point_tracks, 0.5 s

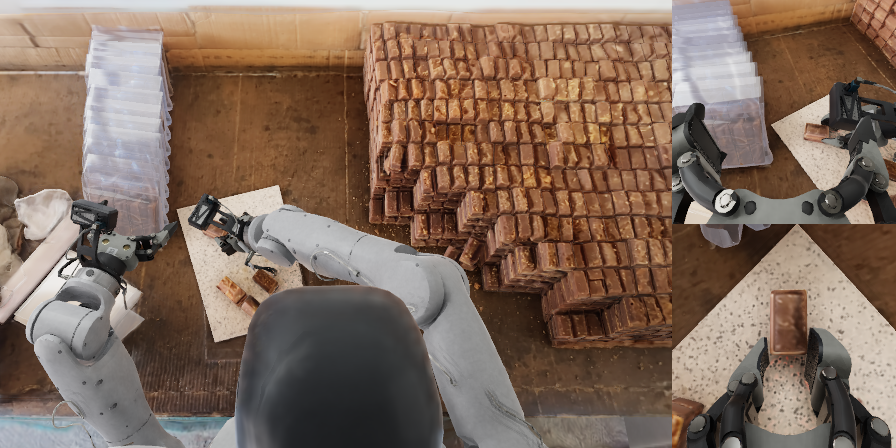R -252 20 1159, -65 -1 76, 42 -84 35, 34. L -357 -20 965, 25 -76 60, 97 24 -9, 121. Camera 1112, 1 -39 -92
0: (251.8, 234.1, 1.068)
1: (217.1, 243.1, 1.149)
2: (229.1, 222.7, 1.168)
10: (110.5, 265.4, 0.892)
11: (178.9, 222.3, 0.958)
12: (108.4, 204.2, 0.971)

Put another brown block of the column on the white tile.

0: (251.9, 234.3, 1.070)
1: (219.1, 240.4, 1.154)
2: (227.6, 225.9, 1.168)
